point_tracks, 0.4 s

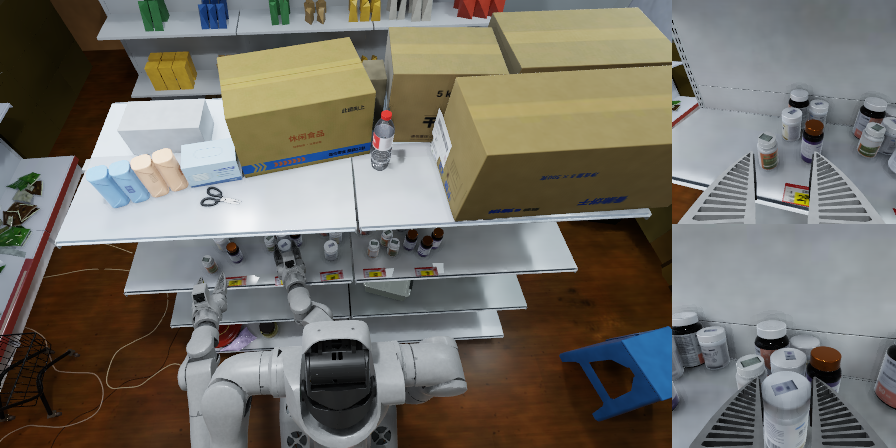R -201 84 1404, -28 -56 78, 95 -26 16, 55. L -428 189 1243, -22 -46 86, 97 -22 13, 62. Camera 1304, -1 -55 -84
0: (290.2, 265.7, 1.310)
1: (275.2, 248.2, 1.398)
2: (294.0, 243.1, 1.410)
10: (209.6, 301.1, 1.140)
11: (224.3, 275.9, 1.248)
12: (200.1, 281.7, 1.237)

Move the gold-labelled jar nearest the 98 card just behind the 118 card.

0: (290.1, 266.1, 1.313)
1: (273.2, 249.2, 1.399)
2: (295.4, 243.0, 1.414)
10: (209.6, 301.2, 1.140)
11: (224.3, 275.9, 1.248)
12: (200.2, 281.7, 1.237)
